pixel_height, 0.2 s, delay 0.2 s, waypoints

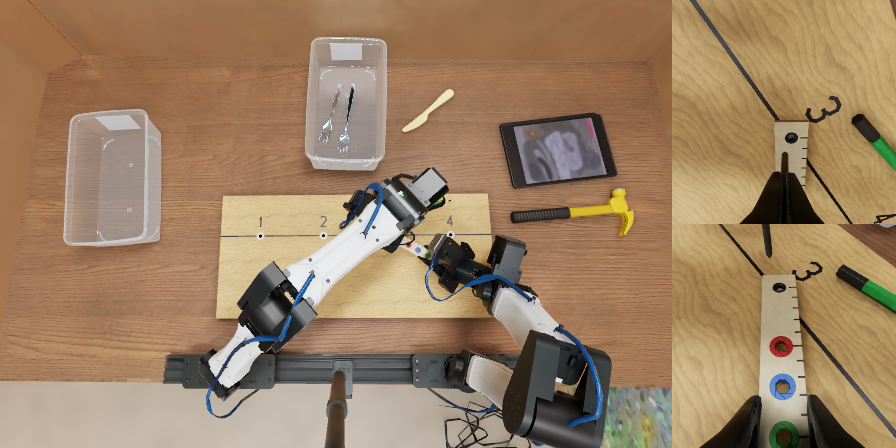R 190 883 111, -65 62 43, 54 -2 84, 26. L 99 828 156, 4 100 3, 52 -5 85, 4. Camera 919, -2 98 20, 100 2 0

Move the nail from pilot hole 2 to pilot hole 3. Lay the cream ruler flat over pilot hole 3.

R424254033497498504474 L390231076501500499496
